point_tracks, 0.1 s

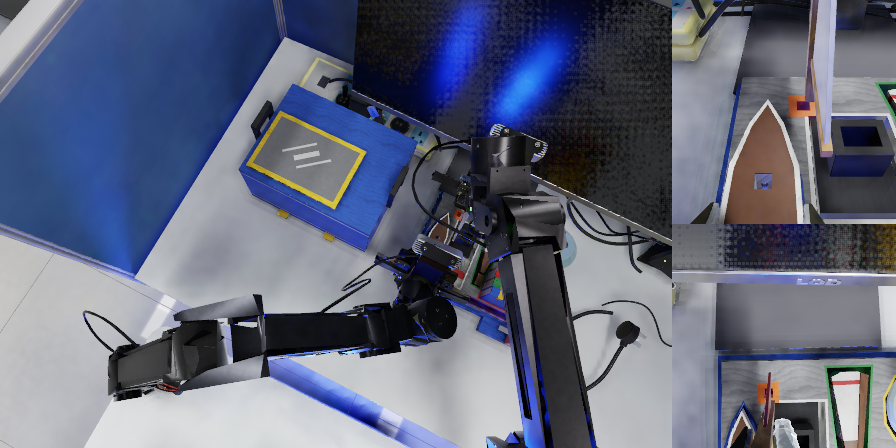R 232 -49 697, 24 -19 95, 89 44 -13, 7. L 175 43 799, 41 -69 59, 90 42 -13, 34. Camera 828, 0 -28 -96
0: (490.3, 203.9, 0.583)
1: (475.2, 189.3, 0.699)
2: (491.0, 196.5, 0.695)
10: (412.8, 300.9, 0.728)
11: (446.7, 254.3, 0.796)
12: (419.3, 241.6, 0.802)

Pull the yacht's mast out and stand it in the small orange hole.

0: (490.4, 204.2, 0.586)
1: (476.8, 189.2, 0.702)
2: (488.6, 194.6, 0.699)
10: (412.1, 300.7, 0.730)
11: (442.8, 252.8, 0.799)
12: (421.6, 243.3, 0.804)
